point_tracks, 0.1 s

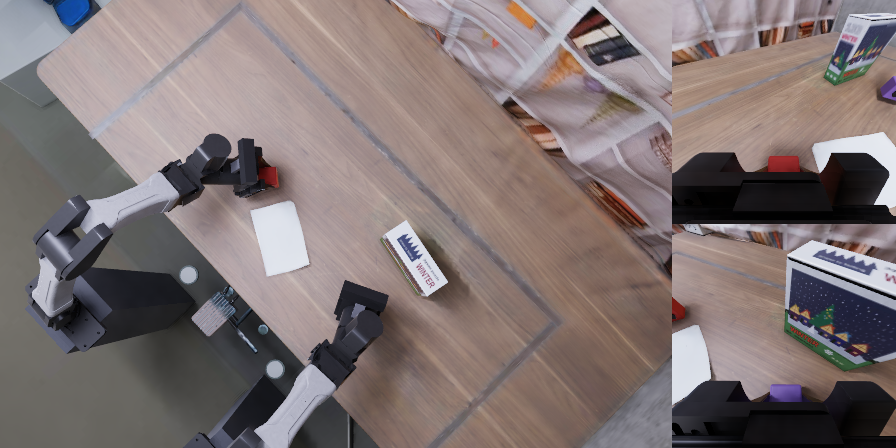R 55 161 1390, 26 -64 73, 94 33 -5, 39. L -154 -105 1433, 85 -1 53, 10 99 -13, 39. Camera 1437, 0 -10 -99
0: (347.8, 339.0, 1.302)
1: (348.5, 292.7, 1.391)
2: (373.7, 301.6, 1.388)
10: (218.3, 176.4, 1.369)
11: (269.4, 190.5, 1.429)
12: (267.2, 165.2, 1.437)

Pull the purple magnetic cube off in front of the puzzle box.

0: (346.9, 337.5, 1.317)
1: (340.0, 289.7, 1.408)
2: (379.5, 304.7, 1.406)
10: (218.7, 177.2, 1.373)
11: (270.7, 197.4, 1.431)
12: (266.4, 157.1, 1.442)
